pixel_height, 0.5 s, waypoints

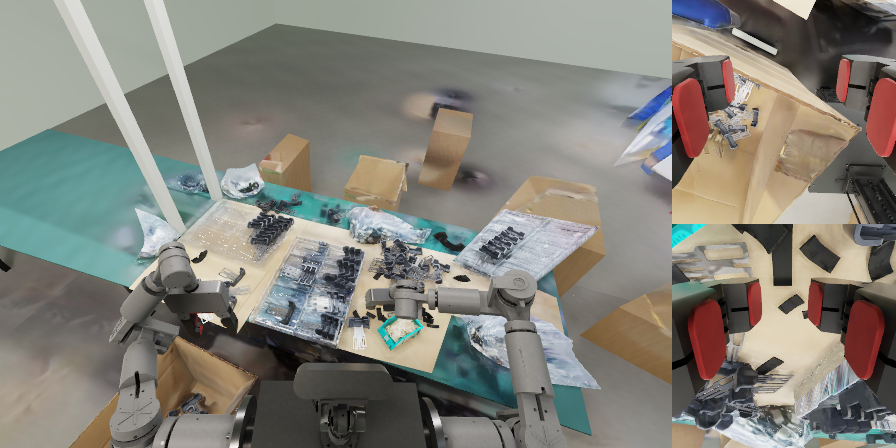R 233 1187 674, -2 93 37, -100 0 -5, 56. L -403 1081 497, 1 100 -1, 100 -1 1, 106. Camera 1238, 2 71 70, 100 -3 0

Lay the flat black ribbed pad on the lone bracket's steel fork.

R379309019500500500482 L216331156
